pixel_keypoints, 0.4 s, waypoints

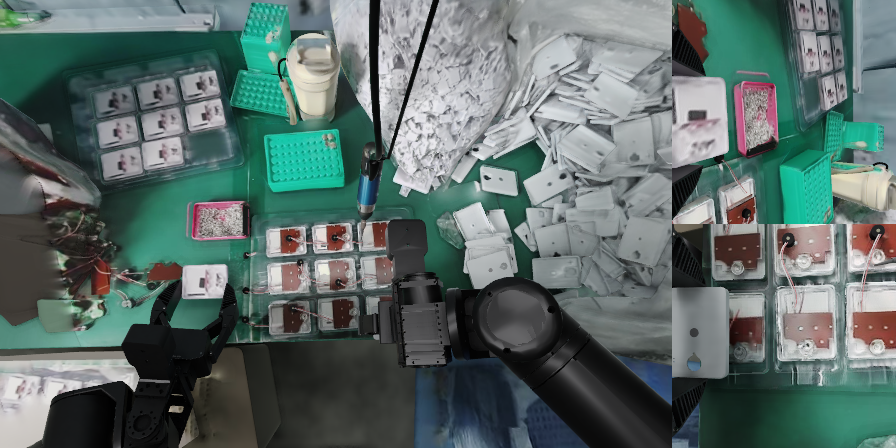R 94 159 682, -1 25 97, 100 -4 2, 71. L -211 101 694, 6 -68 73, 100 6 -2, 72. Camera 755, 0 -25 -97

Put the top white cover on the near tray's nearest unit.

R572645498532650498586647498 L345723493398623493344615494
